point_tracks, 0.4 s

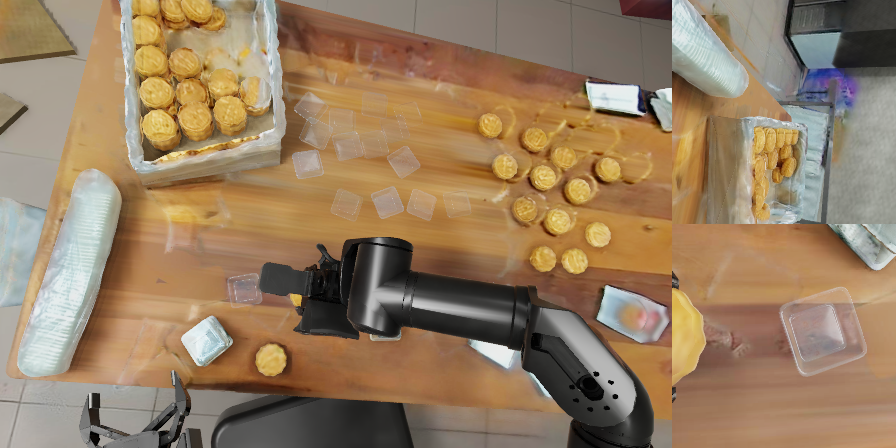R -62 139 858, -38 17 91, 13 -96 24, 56. L -303 224 638, -27 -88 39, 96 -20 21, 105. Camera 948, 19 -20 -96
0: (327.0, 290.9, 0.749)
1: (302.5, 311.9, 0.849)
2: (308.0, 274.1, 0.867)
10: (141.1, 461.5, 0.592)
11: (177.0, 362.5, 0.652)
12: (89.1, 385.1, 0.625)

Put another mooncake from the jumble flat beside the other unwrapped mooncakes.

0: (327.3, 290.1, 0.745)
1: (302.7, 309.8, 0.846)
2: (307.9, 273.9, 0.863)
